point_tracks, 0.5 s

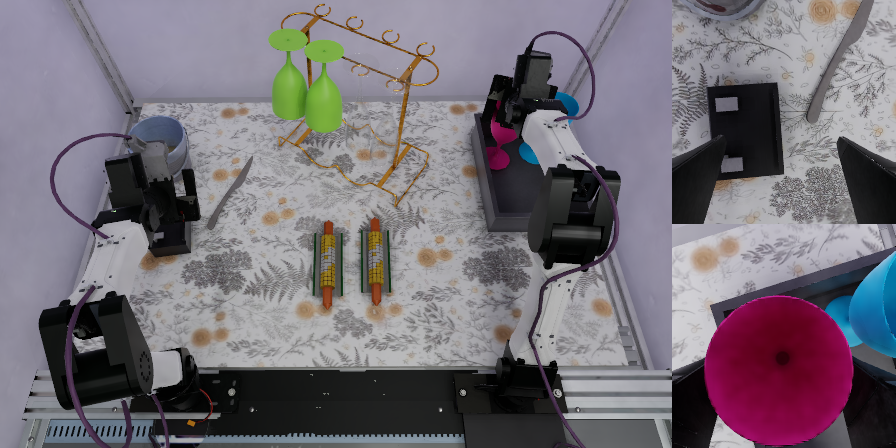R 394 -242 1069, 25 -33 91, 95 26 -16, 78. L -336 -37 981, -1 -30 95, 100 -8 -2, 90. Camera 945, -1 -50 -86
0: (515.4, 124.7, 0.960)
1: (488.2, 112.5, 1.077)
2: (532.3, 122.0, 1.061)
10: (153.3, 223.7, 0.867)
11: (200.3, 204.1, 0.980)
12: (147.8, 208.5, 0.982)

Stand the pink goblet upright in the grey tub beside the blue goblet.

0: (514.9, 122.5, 0.967)
1: (493.6, 108.2, 1.080)
2: (529.0, 116.5, 1.067)
10: (144.6, 230.9, 0.879)
11: (189.7, 217.7, 1.000)
12: (136.8, 224.2, 0.994)
